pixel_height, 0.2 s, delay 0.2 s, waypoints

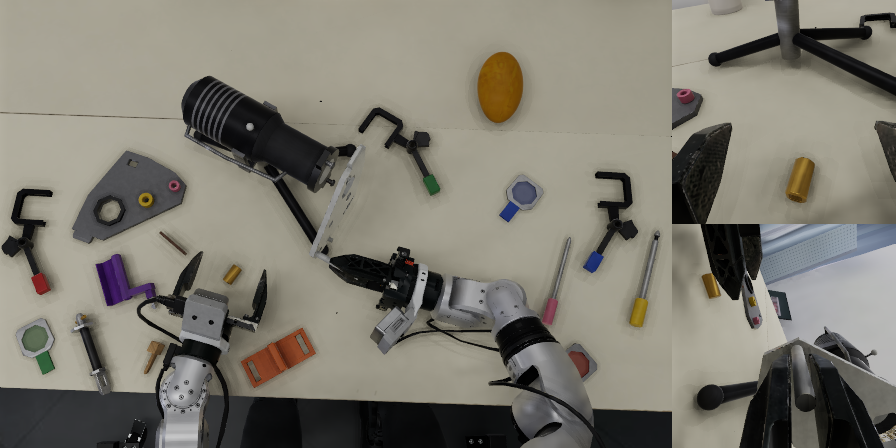R 3 752 138, -96 -5 27, 11 -96 24, 8. L -141 791 141, 24 24 94, 96 9 -27, 82. Camera 840, 0 97 25, 100 0 0

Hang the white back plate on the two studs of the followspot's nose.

R339261095501501501492 L231269049
